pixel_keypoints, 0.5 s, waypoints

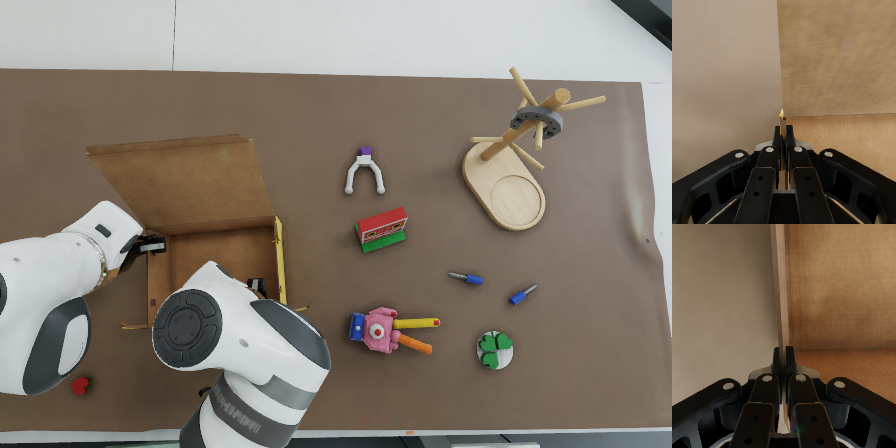R -133 172 644, 0 24 97, -5 -97 24, 5. L -361 32 662, -4 -10 99, 100 -6 3, 6. Camera 751, 2 -15 -99

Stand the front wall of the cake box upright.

R411651501426651503426635500 L278542501321524501311526501
